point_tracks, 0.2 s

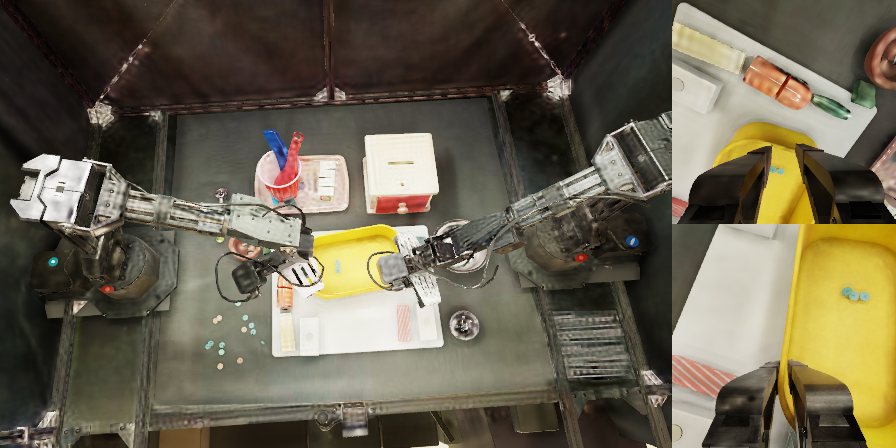R 110 129 941, -53 45 72, -32 -89 32, 5. L -72 93 908, -3 35 94, -50 -81 29, 20. Camera 976, -1 -36 -93
0: (426.5, 263.3, 0.855)
1: (390.3, 290.8, 0.937)
2: (386.0, 279.7, 0.945)
10: (297.6, 252.4, 0.795)
11: (295.8, 261.6, 0.913)
12: (305.1, 277.9, 0.902)

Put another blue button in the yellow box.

0: (426.5, 263.3, 0.855)
1: (389.9, 289.7, 0.938)
2: (386.5, 280.8, 0.944)
10: (275.3, 259.5, 0.786)
11: (277.4, 267.6, 0.905)
12: (285.7, 284.6, 0.893)
